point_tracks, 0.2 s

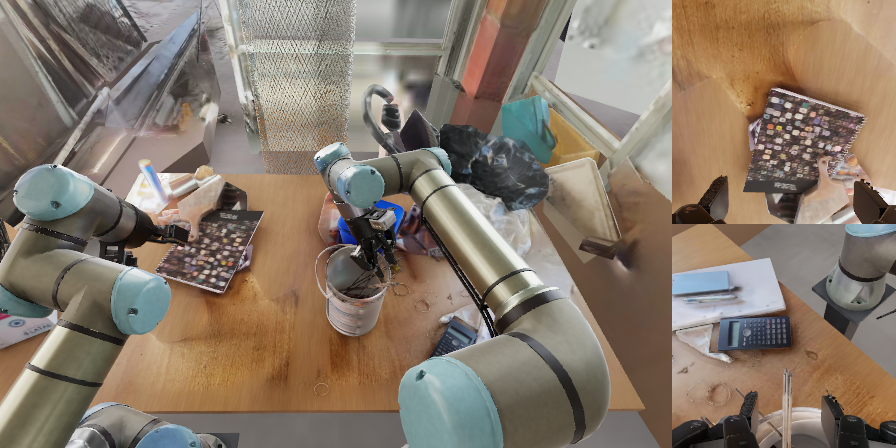R 122 106 808, 42 81 41, -65 59 -48, 47. L -384 40 723, -4 26 96, -100 0 -4, 88. Camera 976, 2 -67 -74
0: (366.5, 228.0, 0.759)
1: (392.9, 258.2, 0.824)
2: (377.2, 275.9, 0.792)
10: (131.9, 228.5, 0.608)
11: (137.3, 242.2, 0.721)
12: (187.0, 242.1, 0.726)

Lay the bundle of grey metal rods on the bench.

0: (368.9, 232.6, 0.764)
1: (393.2, 264.2, 0.826)
2: (381.2, 277.9, 0.801)
